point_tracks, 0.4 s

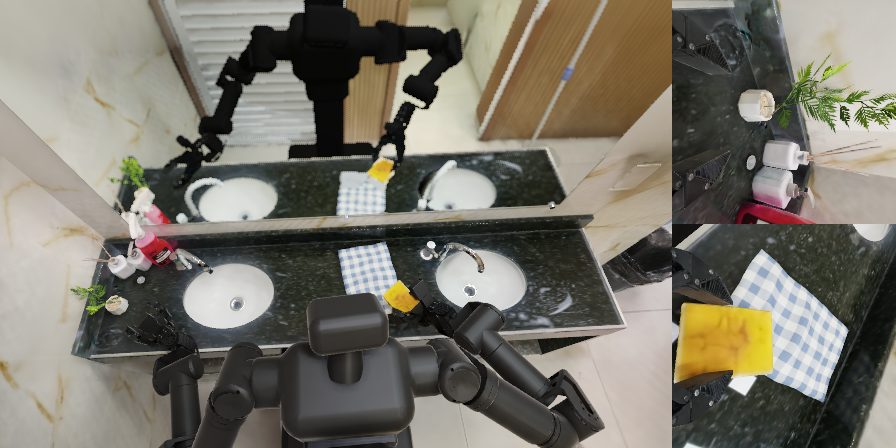R 231 265 1237, -38 -1 92, 76 -57 31, 77. L -675 309 1233, -82 -25 52, 50 -76 42, 88. Camera 1272, -1 -49 -87
0: (425.2, 309.6, 1.127)
1: (393.6, 310.7, 1.222)
2: (413.6, 292.6, 1.252)
10: (157.7, 329.0, 1.172)
11: (149.2, 301.3, 1.256)
12: (126.1, 328.8, 1.211)

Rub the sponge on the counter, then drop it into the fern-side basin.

0: (385.8, 305.3, 1.135)
1: (357.4, 311.6, 1.222)
2: (371.2, 291.3, 1.256)
10: (157.8, 329.0, 1.172)
11: (149.2, 301.3, 1.256)
12: (126.1, 328.8, 1.211)
